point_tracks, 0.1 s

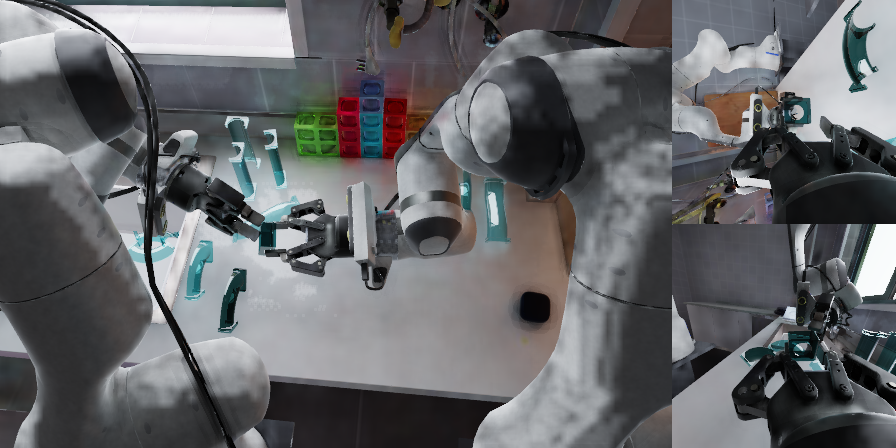R -113 27 947, -100 4 4, -2 -91 42, 49. L -140 8 957, 86 51 -1, -23 40 89, 64. Camera 1117, -6 -53 -84
0: (340.0, 236.6, 0.942)
1: (270.8, 257.6, 0.932)
2: (272.0, 221.6, 0.961)
10: (198.4, 194.0, 0.958)
11: (254.6, 237.5, 0.994)
12: (259.3, 218.6, 0.920)

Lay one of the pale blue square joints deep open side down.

0: (344.9, 231.9, 0.937)
1: (276.6, 245.2, 0.941)
2: (276.7, 230.5, 0.953)
10: (173.6, 188.8, 0.939)
11: (231.3, 229.8, 0.972)
12: (236.1, 219.7, 0.932)
